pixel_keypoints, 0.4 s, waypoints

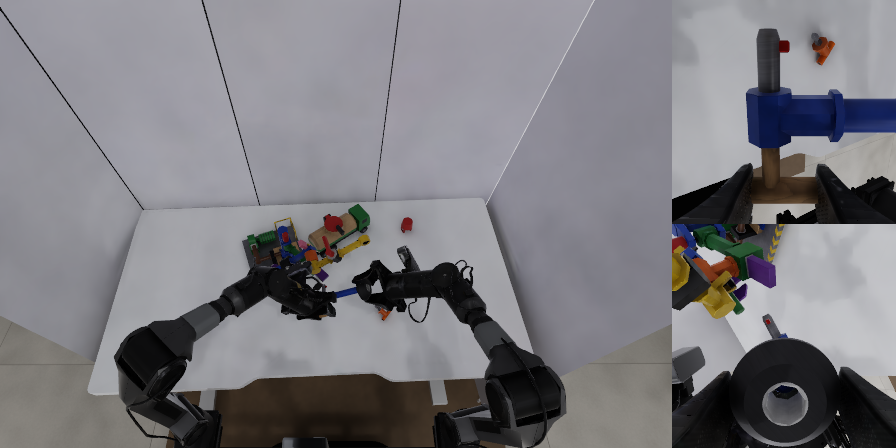R 68 154 915, -76 17 63, 49 79 38, 56. L -27 218 940, 53 48 70, 85 -30 -44, 34. Camera 1071, -1 -56 -83

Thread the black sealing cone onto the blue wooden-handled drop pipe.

R570593504523589512529605495 L459607500492631508486633492
